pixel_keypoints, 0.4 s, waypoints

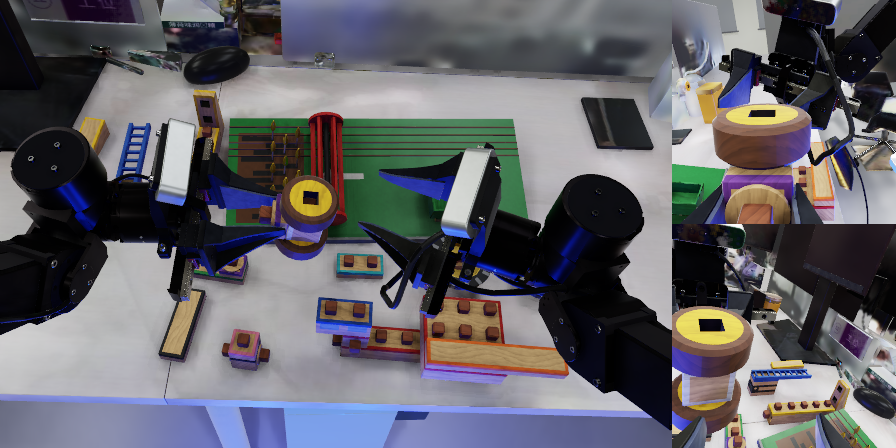R 42 -21 554, -93 -33 16, 37 -88 30, 52. L -58 -8 549, 100 2 -1, -2 87 -50, 31. Camera 701, 4 -57 -82

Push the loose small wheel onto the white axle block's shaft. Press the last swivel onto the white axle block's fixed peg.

R668517561546539501549447517 L312485500438502514439475486
